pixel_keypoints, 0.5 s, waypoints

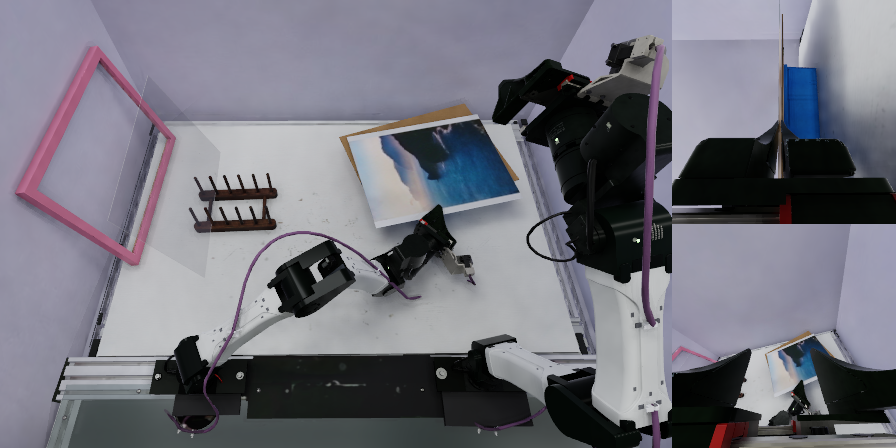R 286 -187 579, 4 -87 49, 95 19 24, 93. L 263 -32 1023, 69 -62 36, -1 49 87, 2. Camera 946, 0 -51 -86

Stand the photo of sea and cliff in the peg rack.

R716404500 L566506448593469465594463473
